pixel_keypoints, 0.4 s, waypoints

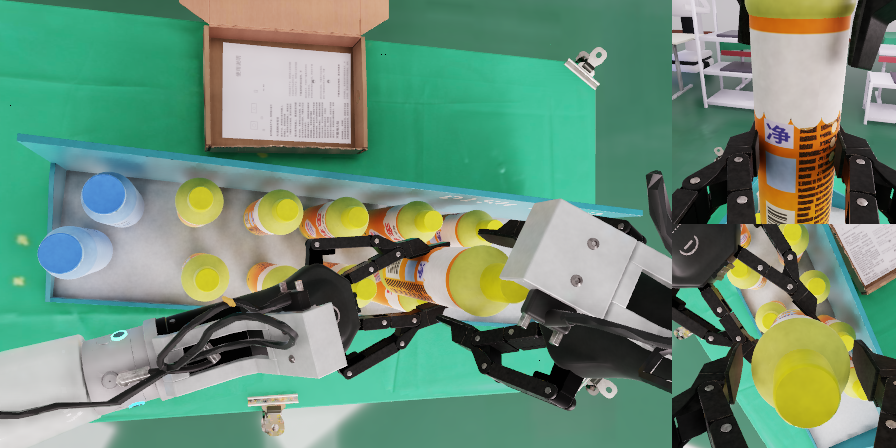R 105 43 460, -49 -11 87, 46 -87 16, 72. L 96 45 520, 93 -24 26, 24 97 4, 45. Camera 889, 26 -3 -96

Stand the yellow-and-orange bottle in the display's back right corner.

R763635500617624508645537494 L481631502612617501599534502
